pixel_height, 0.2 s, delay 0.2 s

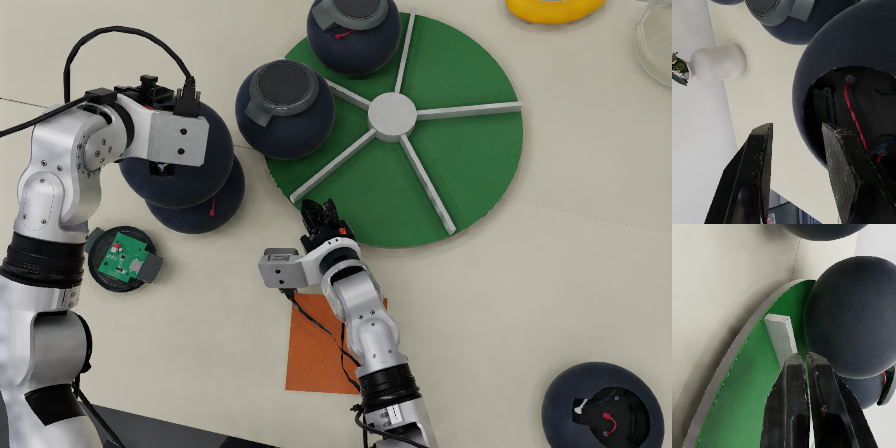R -37 772 290, -37 44 82, -16 -90 41, 0. L -190 613 349, 22 75 62, -22 66 -72, 26. Camera 842, 0 95 33, 100 0 0

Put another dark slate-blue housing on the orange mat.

L184105199502501500499
